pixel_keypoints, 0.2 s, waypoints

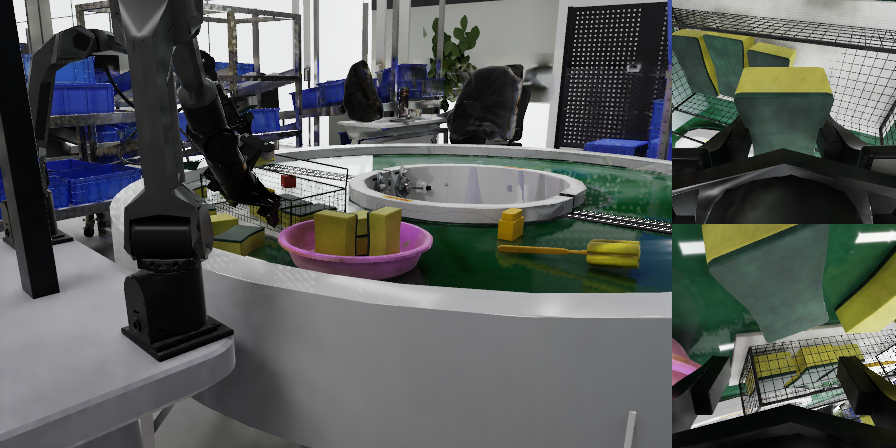R -158 -27 1097, 17 52 84, -82 -39 41, 84. L -212 -165 1341, 44 88 21, -64 14 76, 51. Camera 327, 0 -97 -25

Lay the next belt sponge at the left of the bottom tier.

R378445492432494500380488492 L387333509405404510417399519
